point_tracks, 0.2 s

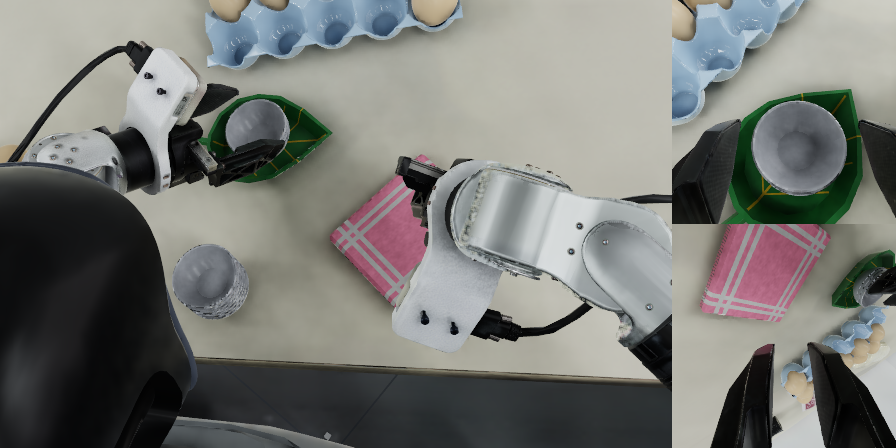R 75 -15 680, -16 -7 98, -92 -34 -18, 19. L -73 -90 816, 77 -35 53, 60 66 -44, 68. Camera 727, -24 -38 -89
0: (494.8, 212.5, 0.562)
1: (464.4, 212.3, 0.683)
2: (415.4, 193.4, 0.677)
10: (126.5, 163.3, 0.752)
11: (280.1, 151.8, 0.796)
12: (222.5, 89.3, 0.835)

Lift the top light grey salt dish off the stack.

0: (494.8, 212.5, 0.562)
1: (464.6, 212.4, 0.684)
2: (414.7, 193.2, 0.677)
10: (99.6, 185.5, 0.724)
11: (261.6, 174.2, 0.766)
12: (205.1, 107.0, 0.806)
